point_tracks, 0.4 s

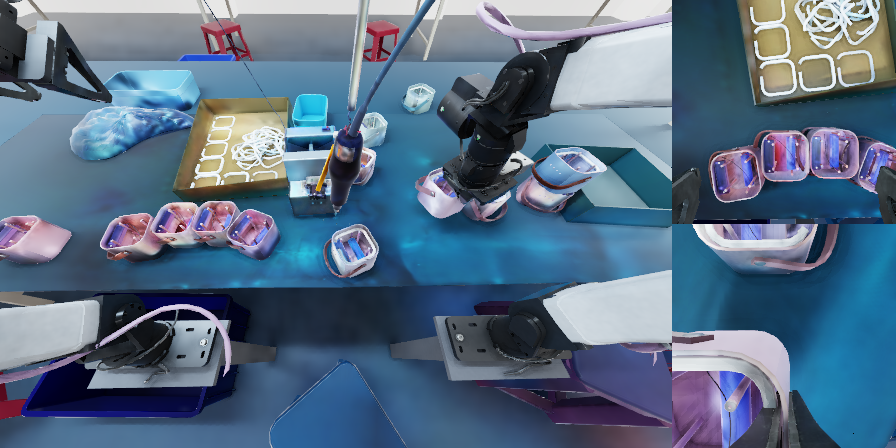R 276 -54 439, 29 40 87, 43 76 -49, 3. L -360 -174 270, -2 5 100, 100 1 2, 90. Camera 457, 1 -54 -84
0: (483.6, 161.1, 0.335)
1: (461.3, 194.9, 0.444)
2: (469.0, 202.2, 0.433)
10: (-152.8, -22.3, 0.150)
11: (104.9, 92.9, 0.271)
12: (19.2, 90.9, 0.269)

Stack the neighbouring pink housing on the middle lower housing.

0: (486.9, 157.4, 0.330)
1: (464.3, 192.8, 0.439)
2: (471.1, 199.4, 0.429)
10: (-152.9, -22.4, 0.150)
11: (104.9, 92.8, 0.271)
12: (19.2, 90.8, 0.269)
